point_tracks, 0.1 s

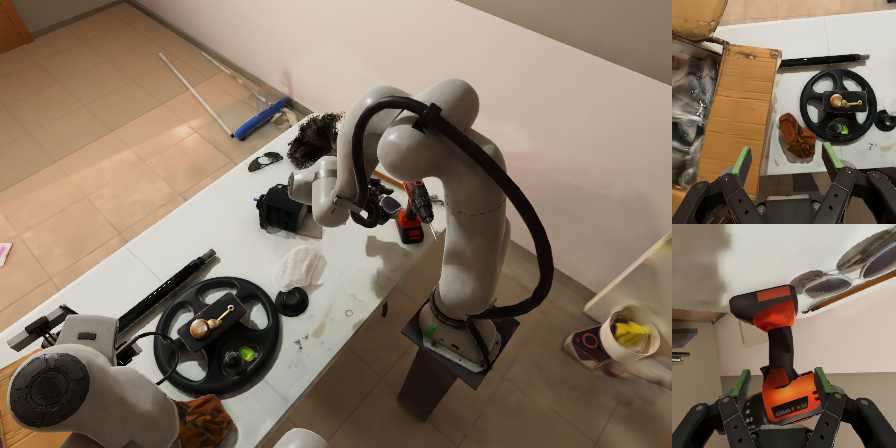R 176 -60 1291, 87 14 47, -11 -88 46, 82. L -399 262 715, -36 30 88, 66 -59 47, 90. Camera 1125, 0 -60 -80
0: (360.6, 197.9, 1.234)
1: (396.7, 219.1, 1.268)
2: (391.0, 190.3, 1.314)
10: (87.8, 381.4, 0.609)
11: (128.5, 355.5, 0.740)
12: (67.9, 405.1, 0.689)

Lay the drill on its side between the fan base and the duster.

0: (369.3, 200.0, 1.244)
1: (404.8, 220.6, 1.279)
2: (398.4, 192.0, 1.325)
